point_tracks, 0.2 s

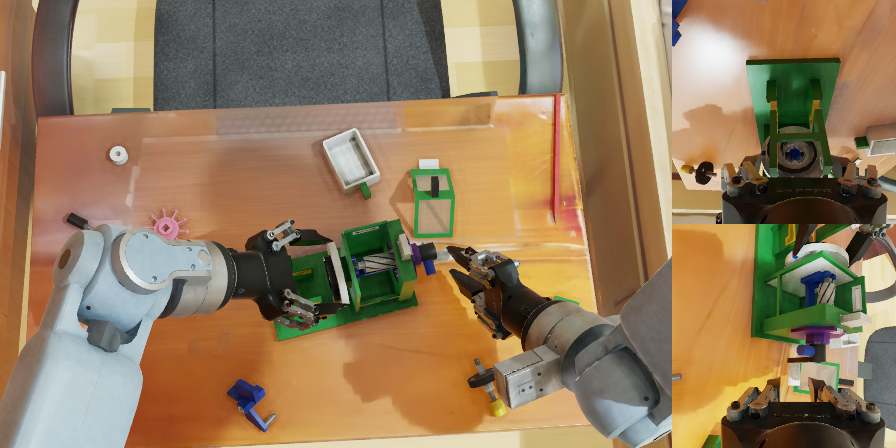R 137 45 1097, -43 -35 83, -18 -87 -46, 30. L -1 56 1066, 68 2 73, -24 -94 26, 73. Camera 1099, 0 -31 -95
0: (515.1, 306.6, 0.997)
1: (457.2, 280.9, 1.108)
2: (451.7, 244.0, 1.085)
10: (256.1, 275.5, 0.979)
11: (325.4, 235.0, 1.078)
12: (345.4, 313.7, 1.054)

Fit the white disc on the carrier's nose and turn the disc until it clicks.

0: (509.7, 302.6, 1.004)
1: (452.7, 277.7, 1.115)
2: (447.2, 240.6, 1.092)
10: (255.9, 275.2, 0.979)
11: (326.3, 239.0, 1.077)
12: (344.2, 309.1, 1.056)
